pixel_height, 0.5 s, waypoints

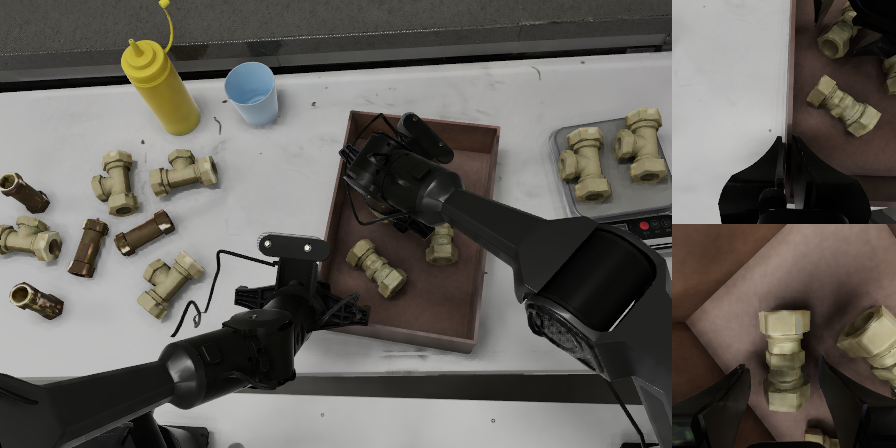R -12 814 349, 0 97 24, 69 17 -71, 60. L -109 771 207, 9 87 49, 98 0 -19, 4. Camera 845, -10 93 36, 99 11 0

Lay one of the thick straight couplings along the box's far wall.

R389200027500500499495 L315291074500500500496
